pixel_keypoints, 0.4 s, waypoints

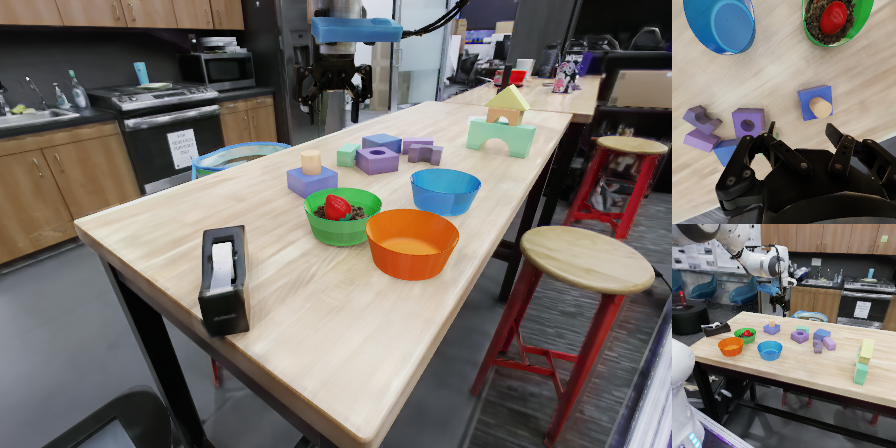R -5 -193 638, -1 87 49, -94 17 -31, 87. Camera 266, -1 -87 -49

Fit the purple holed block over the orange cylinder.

R540281644559365628514372633
